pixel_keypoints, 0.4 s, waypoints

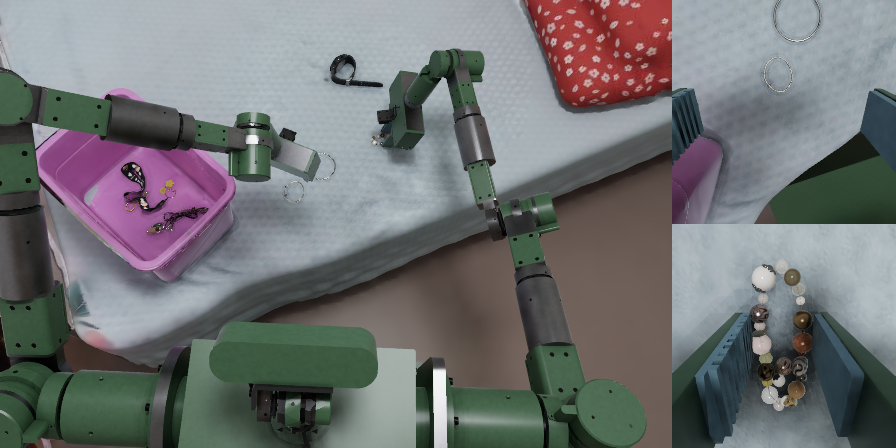R 122 -207 1392, -27 36 89, -4 -93 37, 31. L -98 -113 1165, 9 14 99, 92 37 -14, 86. Camera 1237, 2 -36 -93

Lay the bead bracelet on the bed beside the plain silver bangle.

R571325494552372498552361490 L439389500475427500427399500
